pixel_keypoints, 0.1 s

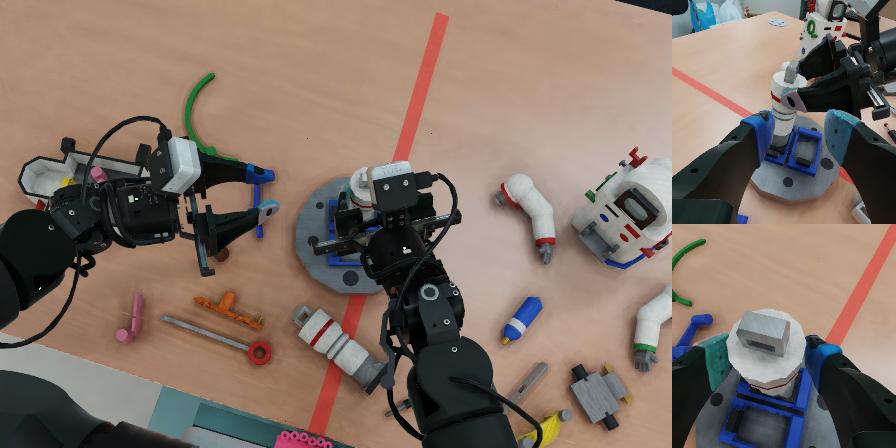R 36 -40 849, -26 -64 72, 96 -21 16, 42. L -76 -34 789, 96 -17 21, 25 86 -44, 30. Camera 912, 0 -31 -95

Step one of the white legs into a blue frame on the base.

R551552499514453507530446497 L318480500435480501425427499
